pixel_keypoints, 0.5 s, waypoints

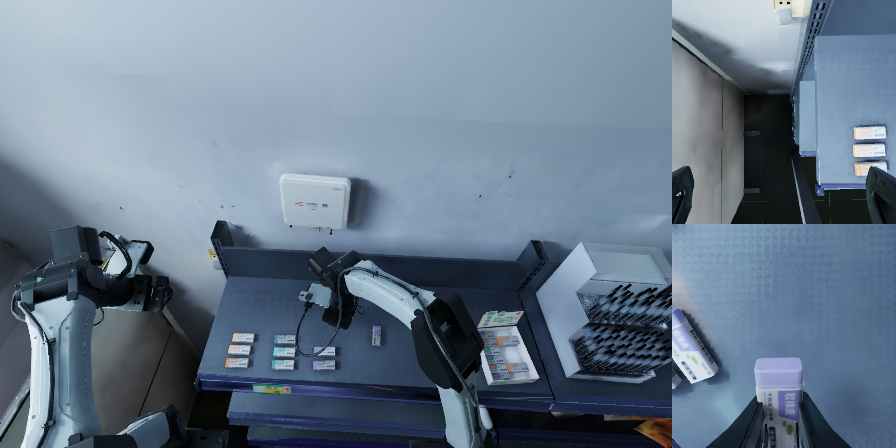R 10 253 883, -5 65 76, 35 -70 62, 19. L -404 143 711, 0 22 98, 100 7 -2, 98. Camera 887, 3 -67 -75

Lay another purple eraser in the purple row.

R489637518489675518489661510 L273599500339604500282598500
